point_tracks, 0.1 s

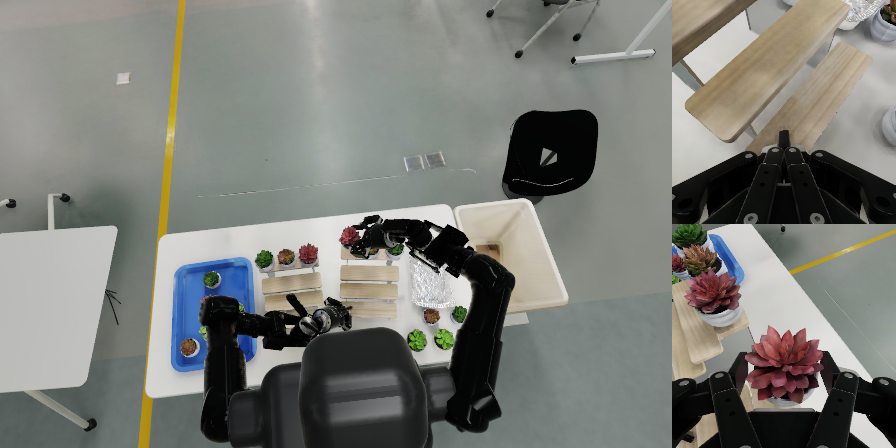R 46 41 1173, -67 5 74, 37 -84 39, 67. L 44 294 1280, 53 -3 85, 59 73 -35, 0. Camera 1356, -1 -41 -91
0: (379.4, 236.1, 1.085)
1: (345.7, 248.9, 1.156)
2: (355.4, 225.5, 1.190)
10: (329.8, 317.4, 1.179)
11: (350.6, 311.3, 1.276)
12: (347.1, 306.7, 1.283)

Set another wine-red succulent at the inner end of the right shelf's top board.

0: (379.6, 240.3, 1.080)
1: (346.8, 250.9, 1.153)
2: (353.2, 232.5, 1.179)
